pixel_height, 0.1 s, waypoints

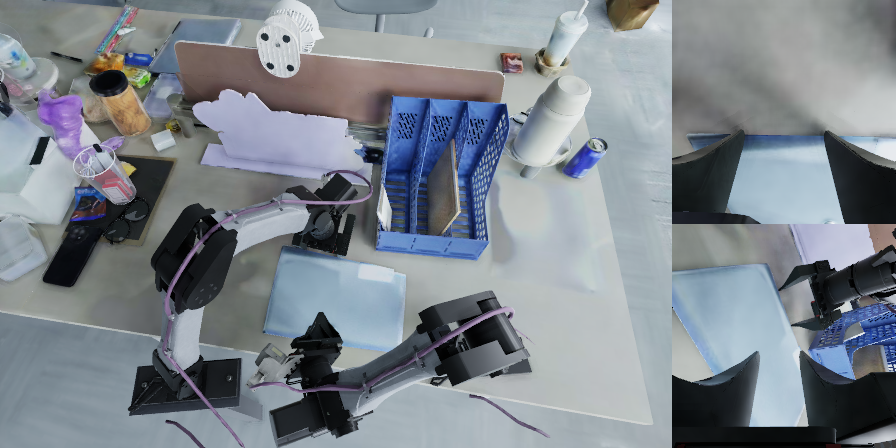R -55 780 217, -37 22 90, 45 -81 38, 41. L -45 858 428, 8 95 30, 97 0 -25, 83. Camera 874, -1 86 50, 100 2 0

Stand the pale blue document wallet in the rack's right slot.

R315324093500501502501 L316260017499492501501
